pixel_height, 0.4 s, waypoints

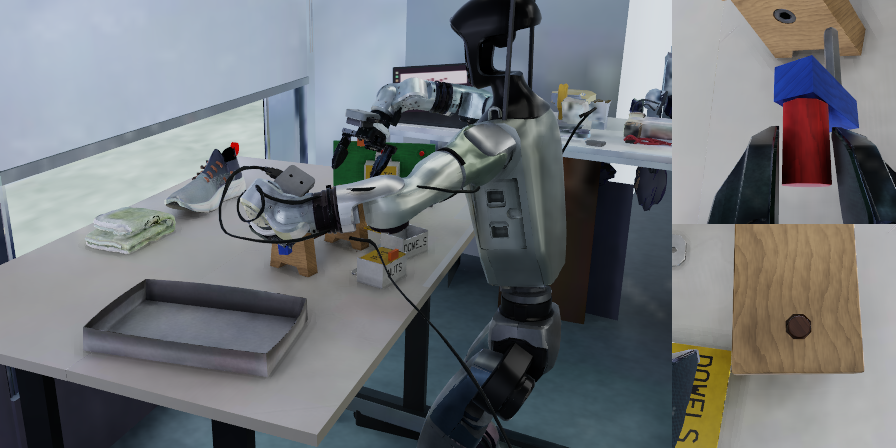R 35 400 1470, -44 77 -47, -80 -9 60, 86. L -101 425 1179, 3 58 82, 82 45 -35, 17. Camera 549, 0 33 94, 100 0 0

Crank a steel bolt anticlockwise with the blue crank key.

R354179132495500496501 L276232125500500500483
